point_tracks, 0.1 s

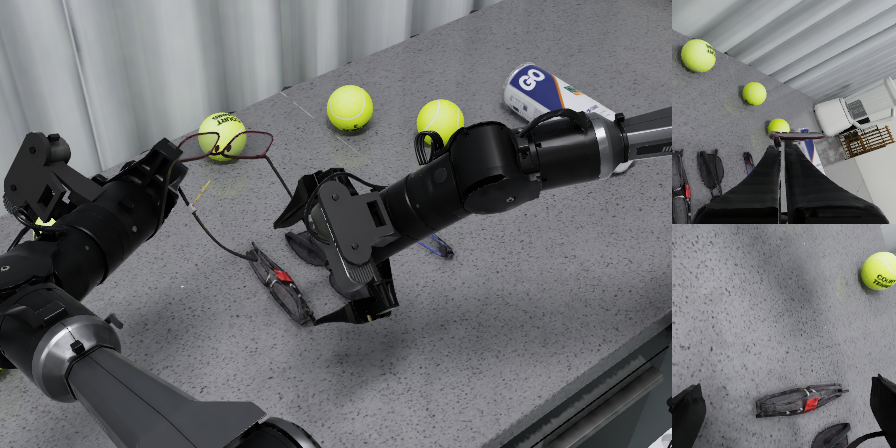R -28 44 835, -68 41 60, -36 -91 21, 100. L -155 -48 777, 29 -46 84, 54 -64 -54, 2. Camera 724, 0 -74 -67
0: (395.2, 218.4, 0.762)
1: (329.6, 324.4, 0.822)
2: (287.1, 214.1, 0.847)
10: (100.5, 233.0, 0.676)
11: (174.2, 164.4, 0.771)
12: (163.7, 180.7, 0.783)

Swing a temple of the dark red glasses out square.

0: (401.4, 224.1, 0.771)
1: (339.2, 329.0, 0.833)
2: (295.1, 220.5, 0.858)
10: (100.3, 232.8, 0.676)
11: (173.3, 165.0, 0.771)
12: (163.9, 179.5, 0.782)
